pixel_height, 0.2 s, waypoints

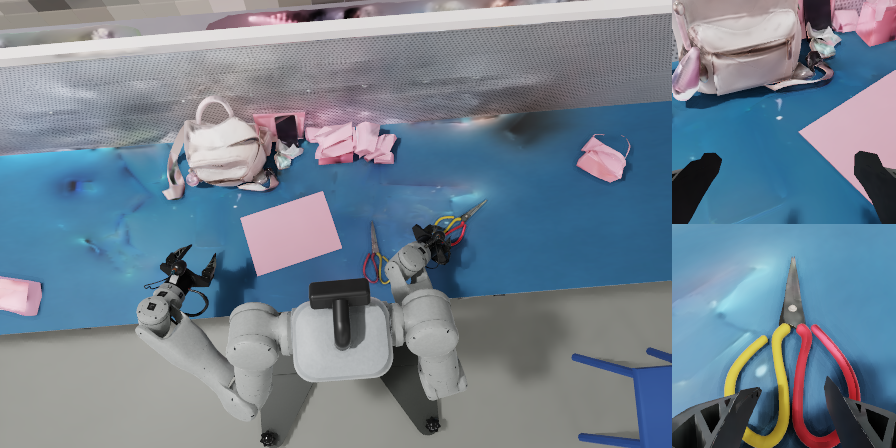R 320 1564 307, 59 65 49, 63 1 -77, 42. L -422 1443 231, 27 57 78, 95 -1 -32, 82. Camera 1615, -2 98 21, 100 2 0

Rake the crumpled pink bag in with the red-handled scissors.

R442236043500502500499
